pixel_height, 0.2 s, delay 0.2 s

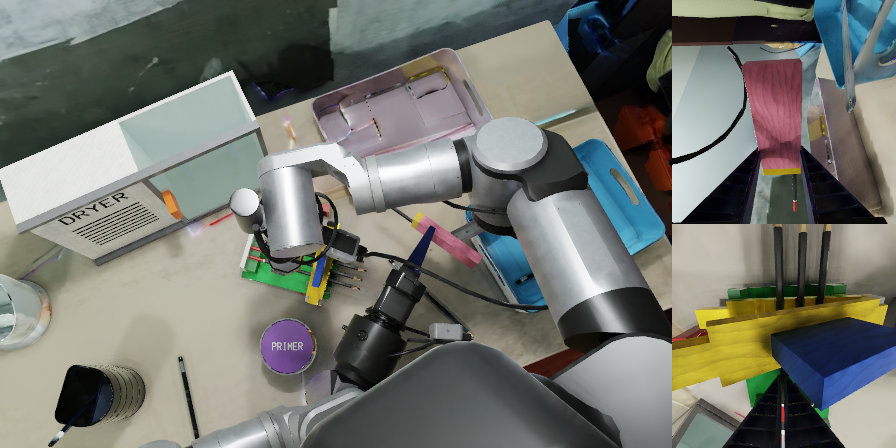R -77 934 195, 0 100 0, -27 0 -96, 5. L 142 824 192, 53 0 85, 0 100 0, 40. Camera 982, 0 97 25, 100 0 0

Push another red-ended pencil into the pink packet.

R300225071500497500495 L429236158500500500460
